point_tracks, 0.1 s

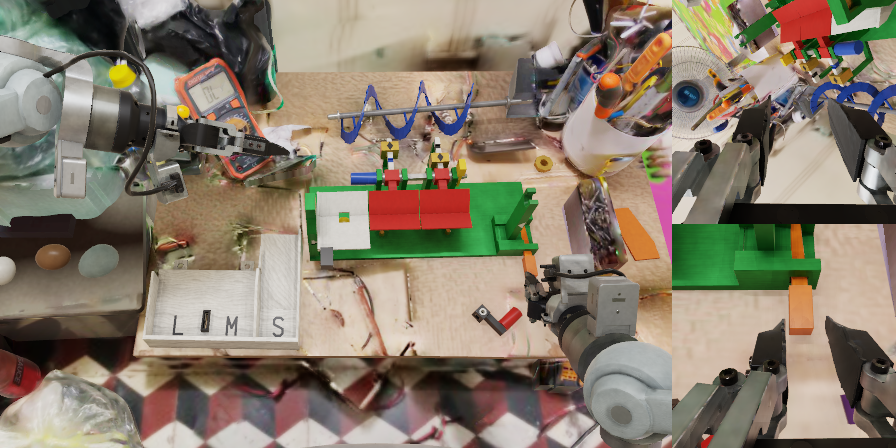R 297 76 863, -1 -31 95, 100 -3 0, 24. L -77 -91 728, 87 11 48, -47 -13 87, 35. Camera 844, -1 -44 -90
0: (568.3, 312.0, 0.749)
1: (522.1, 275.6, 0.863)
2: (552.0, 274.7, 0.863)
10: (177.9, 133.7, 0.670)
11: (266.2, 150.9, 0.752)
12: (282.8, 151.8, 0.703)

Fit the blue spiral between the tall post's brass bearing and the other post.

0: (584.4, 310.8, 0.707)
1: (528.0, 273.7, 0.820)
2: (563.6, 268.4, 0.820)
10: (178.0, 133.7, 0.670)
11: (266.2, 150.7, 0.752)
12: (283.1, 151.7, 0.703)
